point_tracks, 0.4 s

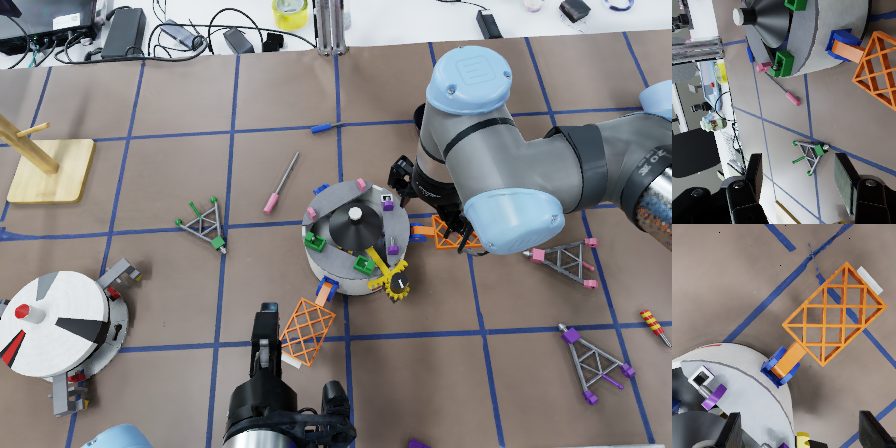R 145 -9 696, 4 42 91, 76 58 -30, 82. L -88 136 576, -8 -50 86, -5 86 50, 54. Camera 803, -4 -42 -91
0: (439.4, 180.0, 0.587)
1: (400.9, 200.5, 0.711)
2: (452.8, 236.8, 0.681)
10: (264.1, 403.4, 0.473)
11: (270.8, 345.9, 0.595)
12: (269.4, 304.5, 0.558)

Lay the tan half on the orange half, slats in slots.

0: (375.2, 284.2, 0.540)
1: (345.8, 286.4, 0.665)
2: (399.2, 329.9, 0.634)
10: (214.8, 238.0, 0.510)
11: (232.2, 246.5, 0.631)
12: (228.6, 213.6, 0.627)
